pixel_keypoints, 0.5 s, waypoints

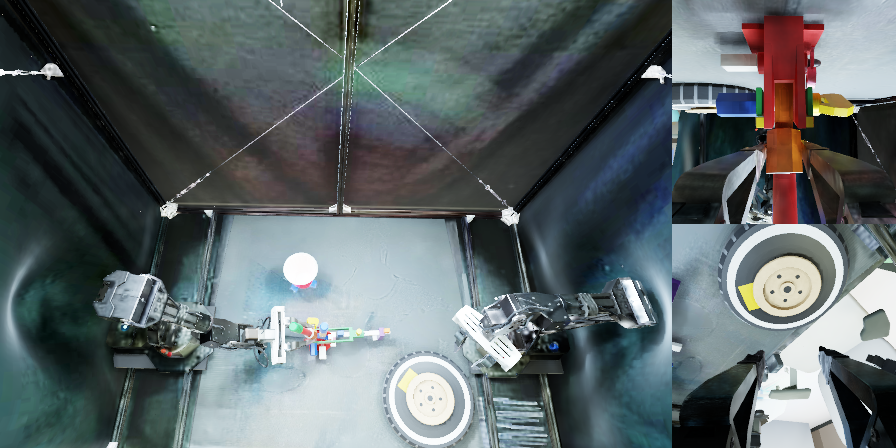R 305 313 932, -16 67 73, 63 64 -45, 42. L -70 308 1112, 90 10 41, -9 -90 42, 26. Camera 1238, 2 -44 -90

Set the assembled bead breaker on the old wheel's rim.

R651663500618681502640716498 L431666504471659499472671510
